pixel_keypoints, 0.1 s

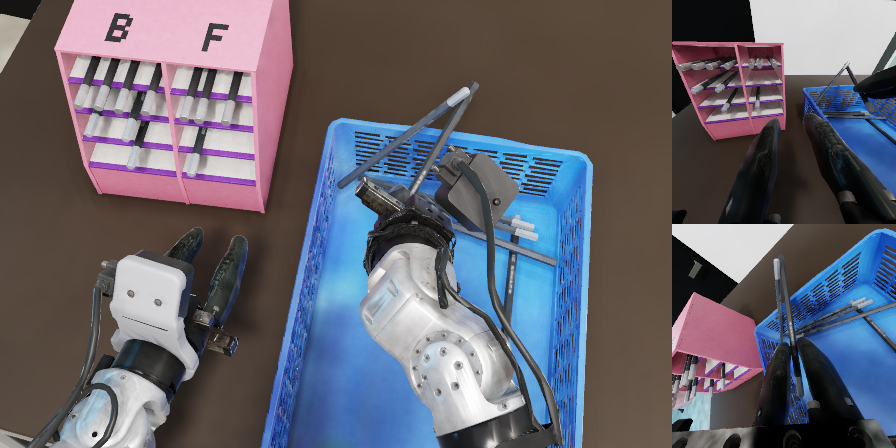R 59 -17 694, 6 -42 91, 82 54 19, 7. L -98 19 676, 32 -75 58, 95 24 -22, 24. Camera 730, 0 -45 -89

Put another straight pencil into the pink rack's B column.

R583608483563470477581491479 L338769475441590472387562478
